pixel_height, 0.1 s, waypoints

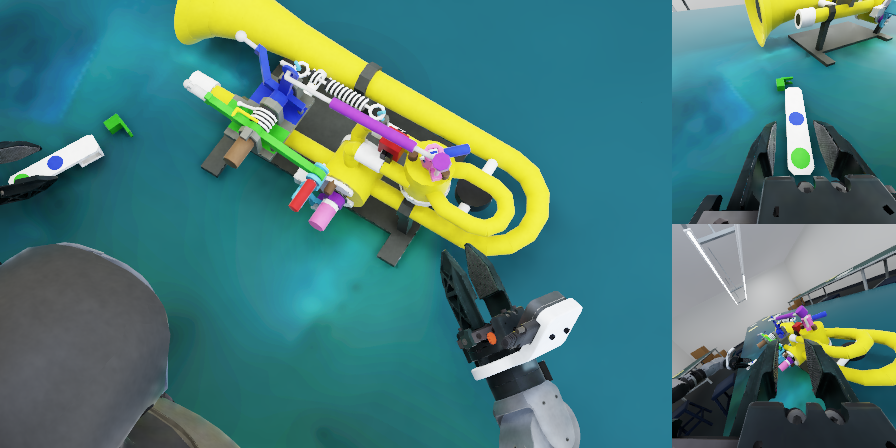R 115 764 259, -38 -15 91, 77 50 40, 26. L -341 911 425, 74 50 45, 53 -2 -85, 40. Camera 949, 0 93 36, 100 0 0

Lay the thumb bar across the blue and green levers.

R459259185500500500499 L054166025497500501465
